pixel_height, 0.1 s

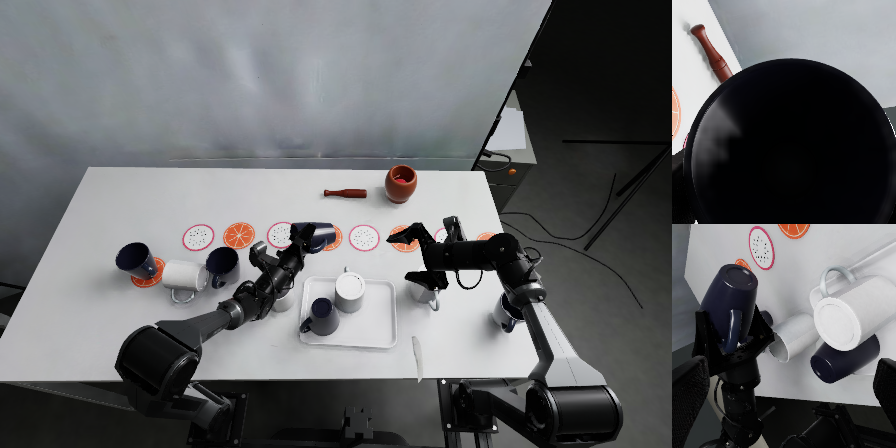R 153 701 371, -71 63 31, 45 75 -49, 98. L -72 769 461, 42 13 90, 24 -97 3, 83. Camera 952, 0 84 55, 100 0 0

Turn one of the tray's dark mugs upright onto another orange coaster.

R425268223505503475501 L309231175501508532459
